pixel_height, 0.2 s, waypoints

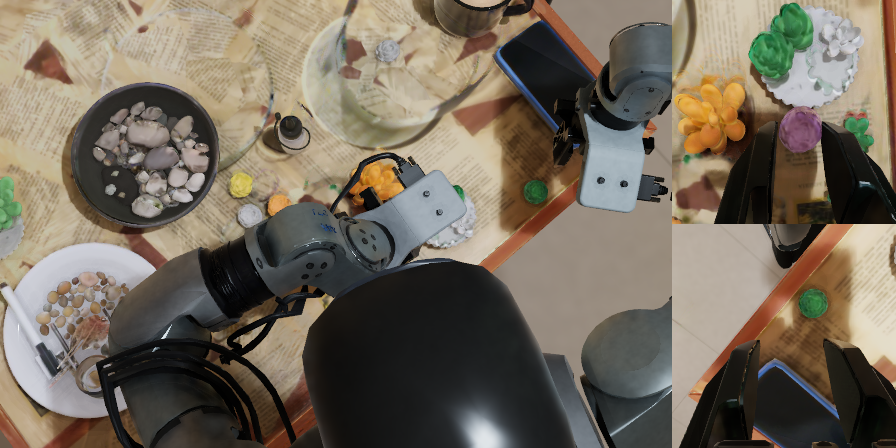R 240 828 190, -5 97 -25, -98 -1 17, 34. L 70 865 125, 39 89 25, 55 0 -84, 24. Camera 913, 0 99 15, 100 0 0

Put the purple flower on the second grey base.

R579162085500499500501 L412224058500493499489
